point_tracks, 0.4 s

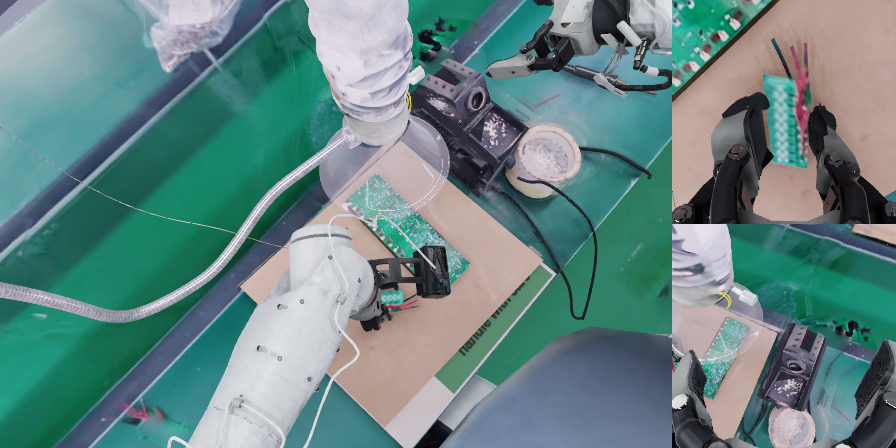R 191 -228 703, -75 -12 65, 36 -89 26, 120. L 70 118 924, 35 25 90, 9 95 -30, 30. Camera 945, 0 -30 -95
0: (609.7, 15.9, 0.625)
1: (483.2, 77.7, 0.685)
2: (518.9, -20.8, 0.721)
10: (356.4, 289.8, 0.816)
11: (383.7, 317.9, 0.917)
12: (380.1, 285.6, 0.932)

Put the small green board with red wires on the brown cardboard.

10: (358.5, 289.8, 0.819)
11: (385.0, 312.3, 0.922)
12: (382.7, 291.0, 0.932)
